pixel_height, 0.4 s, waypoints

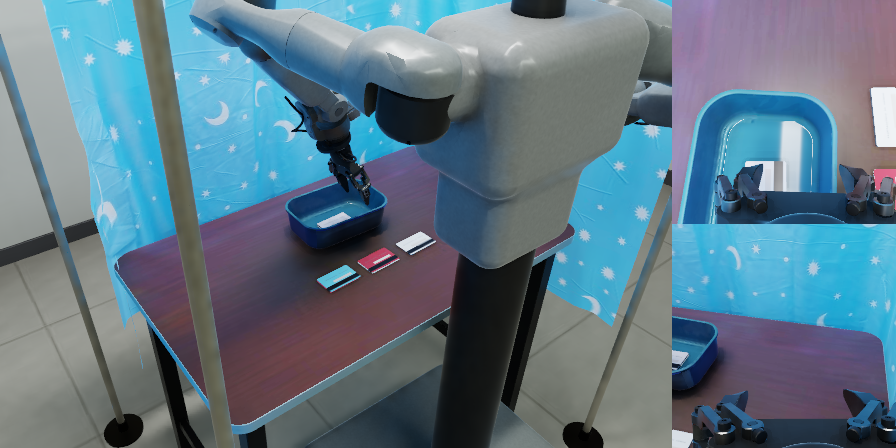R 379 644 1286, -63 58 51, 63 0 78, 89. L 49 761 1217, 28 94 21, 61 0 -79, 76. Camera 865, 0 57 82, 100 0 0

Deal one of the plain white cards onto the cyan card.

L334214038500499501501
